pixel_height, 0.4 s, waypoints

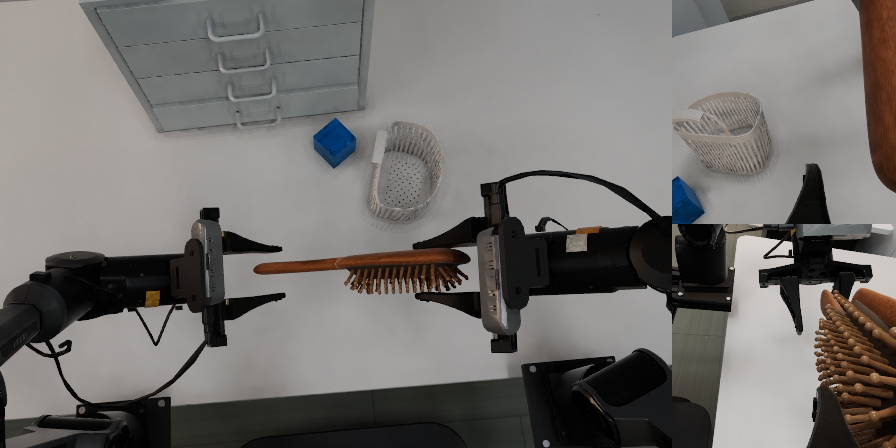R 93 610 143, -85 52 6, -3 -18 98, 42. L -77 731 169, 91 39 15, 8 20 -98, 49. Camera 928, 0 95 30, 100 0 0

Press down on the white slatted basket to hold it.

R452257325473527497458 L272266197499498500502
